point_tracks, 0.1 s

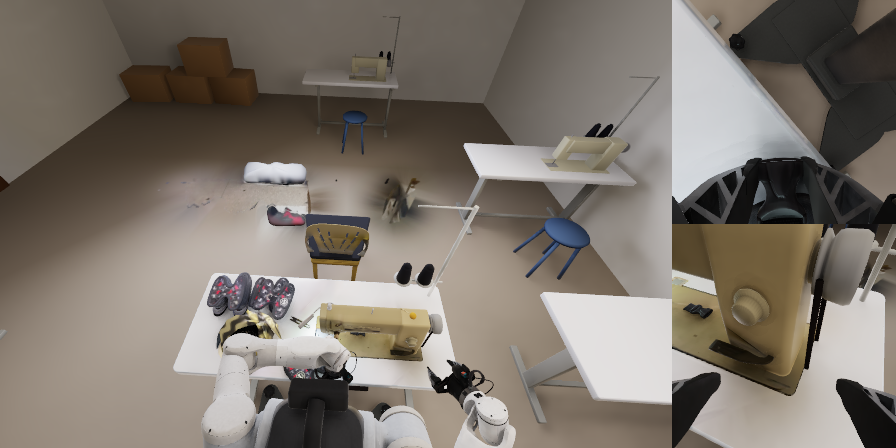R 379 527 1004, -26 -14 96, 95 -20 23, 82. L -4 620 1121, 1 72 70, -67 52 -52, 27. Camera 1256, 2 -69 -73
0: (461.6, 390.8, 0.889)
1: (426.7, 371.9, 0.992)
2: (450.8, 362.9, 1.015)
10: (334.6, 364.3, 1.038)
11: (331.2, 379.5, 1.109)
12: (338.9, 370.2, 1.134)

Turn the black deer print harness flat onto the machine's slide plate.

0: (455.3, 381.8, 0.899)
1: (421.1, 368.5, 1.001)
2: (444.9, 361.6, 1.029)
10: (332.8, 368.6, 1.014)
11: (330.5, 381.3, 1.092)
12: (336.0, 376.5, 1.104)
